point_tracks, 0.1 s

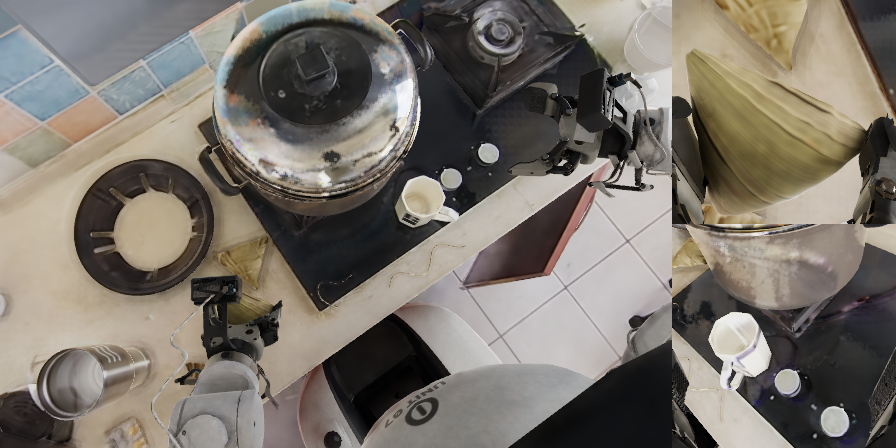R 259 -136 665, -92 -14 37, 26 -93 28, 120. L -151 145 771, -4 -41 91, 100 -10 0, 97. Camera 870, 0 -19 -98
0: (605.9, 137.0, 0.621)
1: (505.3, 173.9, 0.646)
2: (519.5, 90.7, 0.685)
10: (235.7, 357.4, 0.661)
11: (281.5, 306.3, 0.771)
12: (212.7, 313.1, 0.771)

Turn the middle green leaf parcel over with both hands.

0: (592.7, 148.0, 0.624)
1: (497.5, 193.0, 0.645)
2: (502.3, 109.0, 0.690)
10: (231.3, 369.9, 0.650)
11: (279.3, 312.6, 0.751)
12: (215.5, 314.1, 0.756)
